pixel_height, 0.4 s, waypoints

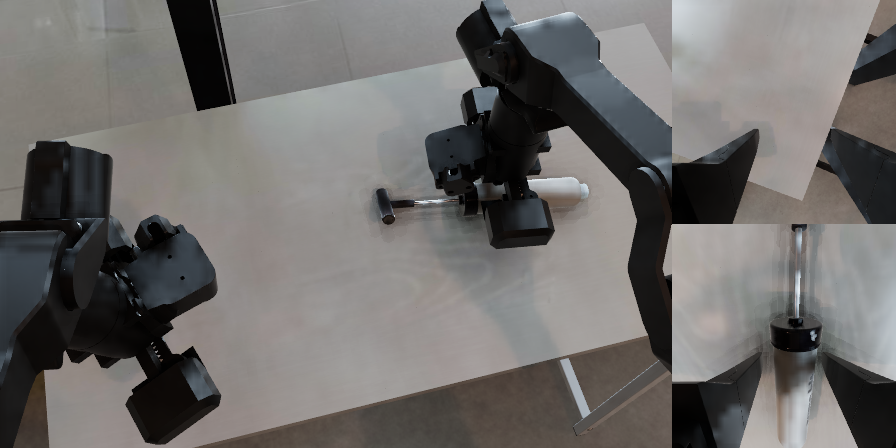R 178 740 413, 1 100 -2, -9 3 100, 55. L -148 631 213, 21 96 19, 55 5 -84, 66. Camera 759, 0 89 46, 100 0 0

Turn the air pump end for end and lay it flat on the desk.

R501184076500499500514 L167336128500500500501
